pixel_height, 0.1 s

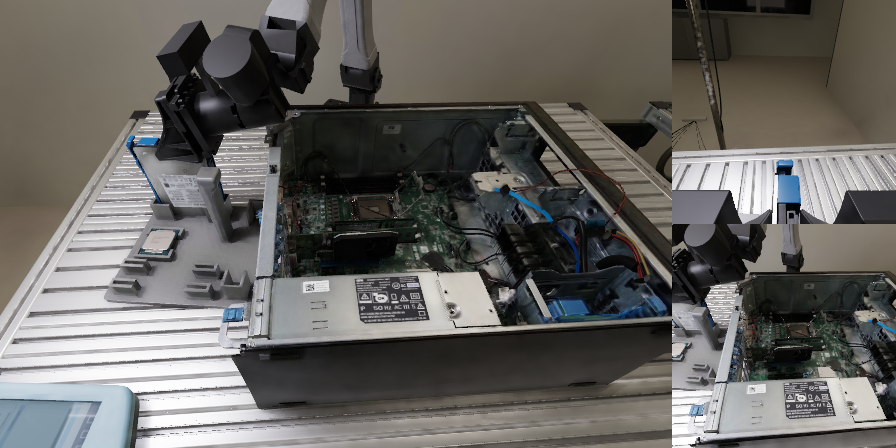R -249 303 435, -97 23 4, 3 -4 100, 21. Camera 451, 1 73 69, 100 -2 0

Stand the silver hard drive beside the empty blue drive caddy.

R153123195491503507479
